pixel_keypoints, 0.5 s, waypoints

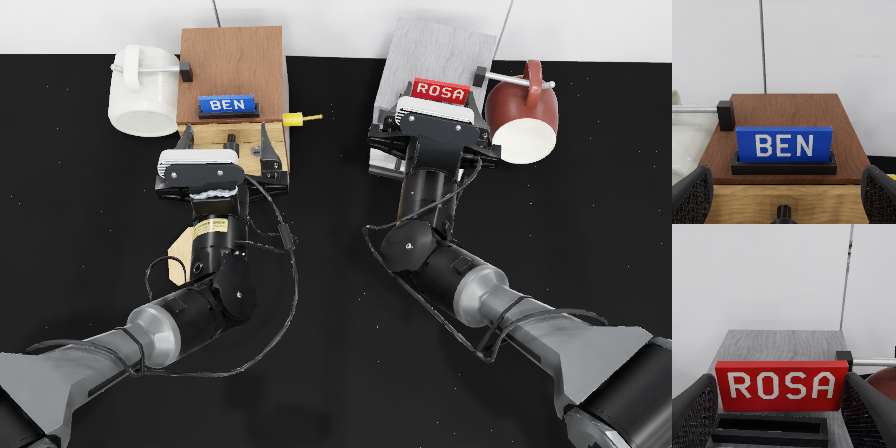R 119 -144 814, 16 -82 54, 98 17 -3, 63. L -127 -102 822, -4 -84 55, 100 -4 1, 80. Camera 884, 0 -40 -92

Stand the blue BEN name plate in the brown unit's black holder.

R577433525563303523627324518 L386497500432366500350371500
